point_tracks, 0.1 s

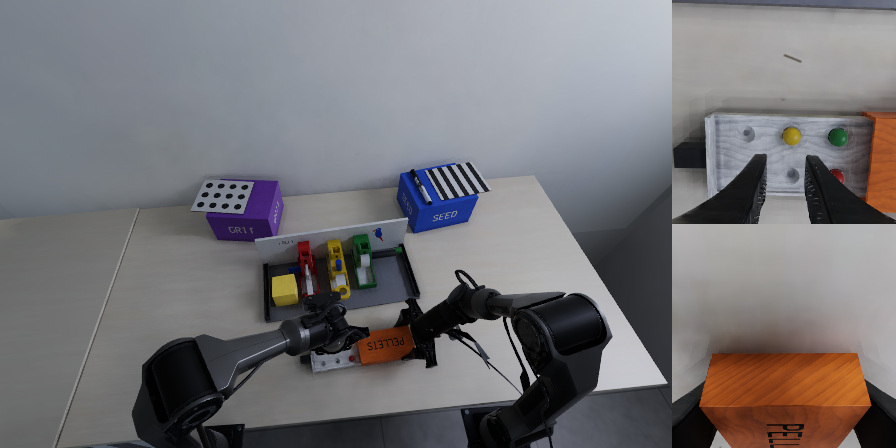R 169 295 852, -47 60 65, 15 78 -61, 72. L -7 279 801, 1 47 88, 99 -15 7, 24. Camera 874, -3 -62 -79
0: (435.4, 322.1, 0.774)
1: (398.7, 324.4, 0.880)
2: (408.8, 360.7, 0.824)
10: (331.7, 333.1, 0.695)
11: (342.1, 341.2, 0.803)
12: (323.8, 344.4, 0.800)

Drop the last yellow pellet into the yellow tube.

0: (435.3, 321.4, 0.775)
1: (400.7, 328.2, 0.873)
2: (406.6, 353.2, 0.835)
10: (332.5, 333.9, 0.702)
11: (342.6, 341.9, 0.810)
12: (324.2, 345.1, 0.807)
